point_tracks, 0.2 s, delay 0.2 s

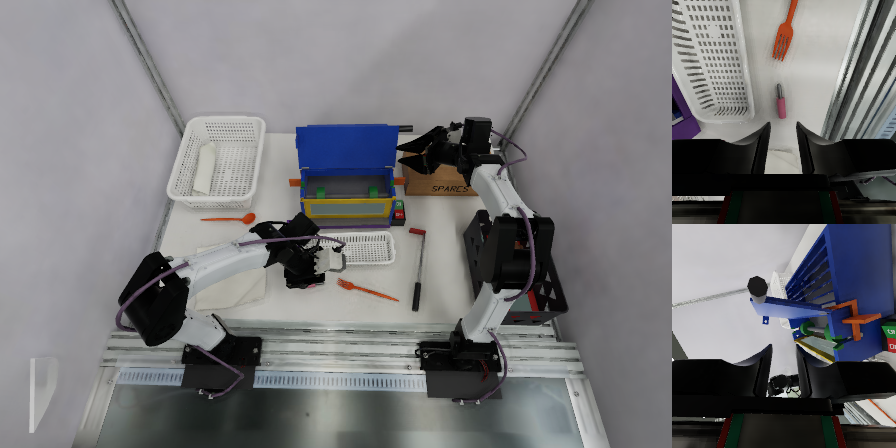R 181 -191 938, -72 -32 62, 26 70 66, 35. L -84 148 949, 40 45 80, 6 86 -51, 39. Camera 960, 0 -51 -86
0: (444.3, 162.2, 0.864)
1: (402.2, 144.1, 0.920)
2: (404.9, 161.5, 0.957)
10: (281.9, 262.3, 0.853)
11: (305.0, 288.6, 0.934)
12: (304.8, 268.5, 0.964)

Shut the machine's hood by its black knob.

0: (455.5, 148.2, 0.840)
1: (417.1, 125.0, 0.904)
2: (416.1, 149.4, 0.940)
10: (281.9, 262.3, 0.853)
11: (305.0, 288.7, 0.934)
12: (304.8, 268.4, 0.964)
